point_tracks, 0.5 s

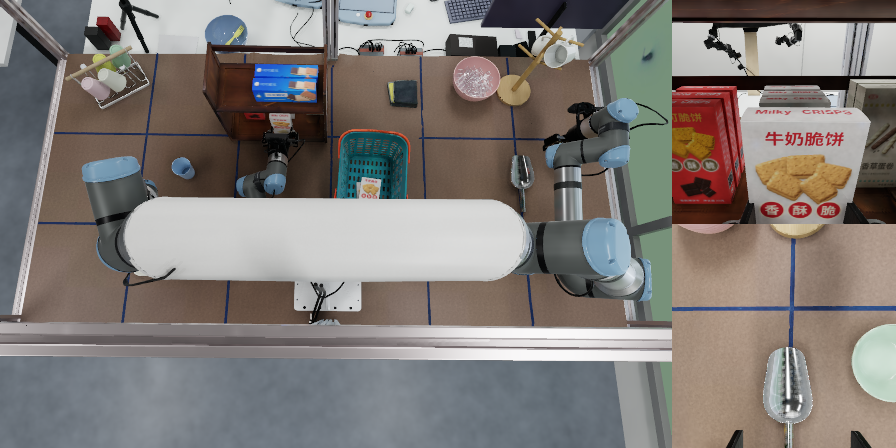R 807 -276 1477, -13 19 97, 99 3 13, 87. L -219 -395 1631, 2 -83 56, 100 2 0, 75. Camera 1611, 1 -22 -98
0: (577.9, 136.1, 1.360)
1: (541.0, 148.6, 1.470)
2: (567.7, 150.1, 1.484)
10: (279.4, 148.4, 1.564)
11: (293.9, 127.4, 1.631)
12: (270.6, 126.8, 1.631)

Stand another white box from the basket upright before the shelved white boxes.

10: (280.1, 141.5, 1.574)
11: (294.3, 121.0, 1.642)
12: (271.2, 120.4, 1.642)
